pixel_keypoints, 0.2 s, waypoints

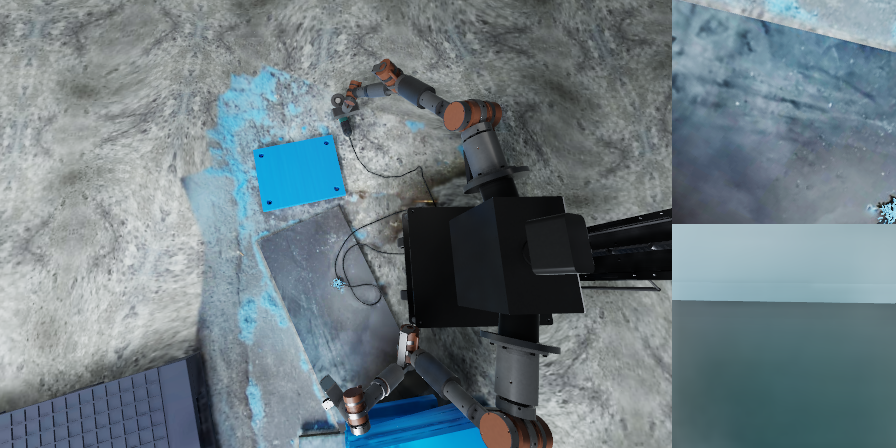R 35 -627 1627, -12 -13 98, 95 -30 7, 56. L -19 606 1034, -30 19 93, -59 -80 -3, 72. Camera 1497, 0 -21 -98

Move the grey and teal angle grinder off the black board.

R509331500503341501509338500 L505764500488730500502760500
